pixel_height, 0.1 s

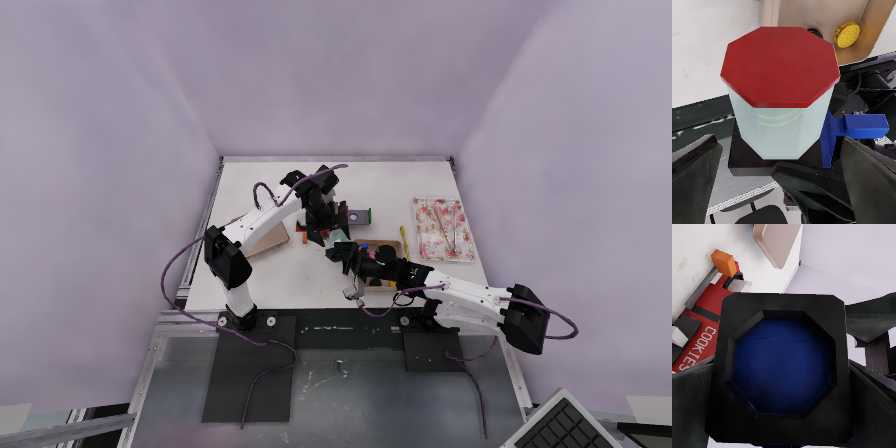R 25 765 348, -87 39 31, -41 -91 -1, 76. L 3 733 382, 40 91 -3, 91 -40 9, 86. Camera 945, 1 86 51, 100 -1 0

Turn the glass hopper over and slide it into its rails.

R342252180500500500489 L338240198505500499501
